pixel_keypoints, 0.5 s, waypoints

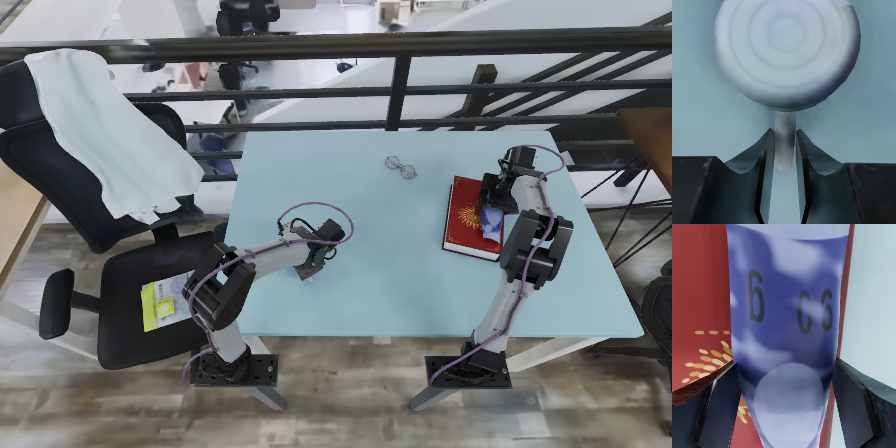R 491 -50 1101, 14 10 99, 96 24 -16, 69. L -90 137 1034, -27 15 95, 82 -48 31, 17. Camera 974, -1 -55 -84

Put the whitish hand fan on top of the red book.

R668467500638471501673482499 L478568500479560504461577496
